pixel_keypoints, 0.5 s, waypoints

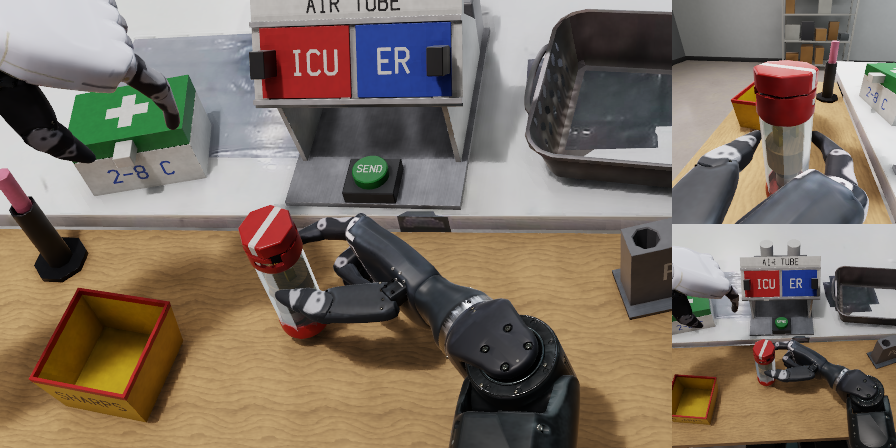R -42 40 804, -94 17 28, 4 -78 62, 41, tips 8 88 167, 8 148 177, -5 102 119, -25 104 120, -43 106 119. L -153 -61 699, 19 55 81, 92 -40 5, 54, tips -18 81 166, -18 154 177, -2 100 118, 18 103 120, 36 106 119. Camera 693, -22 -61 -76

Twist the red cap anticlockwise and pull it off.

R594557514454603529457575497 L218193500340341500238405500t500501500i500500500
